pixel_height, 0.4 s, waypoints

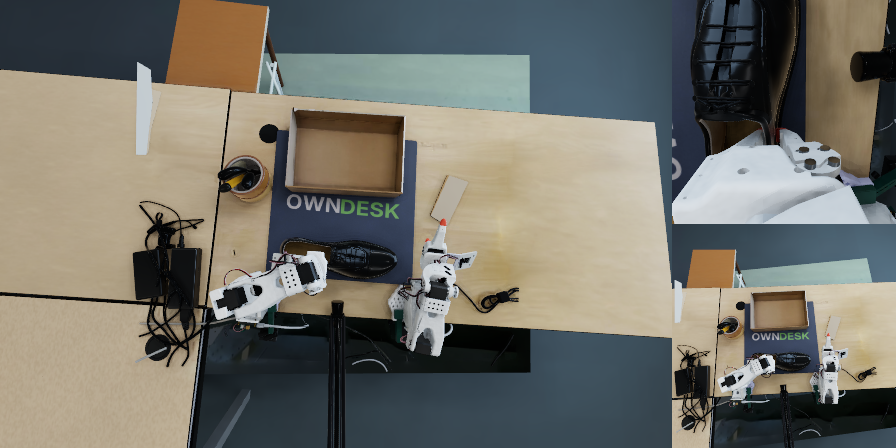R 238 624 47, 19 71 68, -1 69 -72, 115. L -31 600 -28, 4 100 2, -10 2 -99, 6. Camera 681, 2 99 13, 100 -2 0

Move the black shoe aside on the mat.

L318280060499498500494
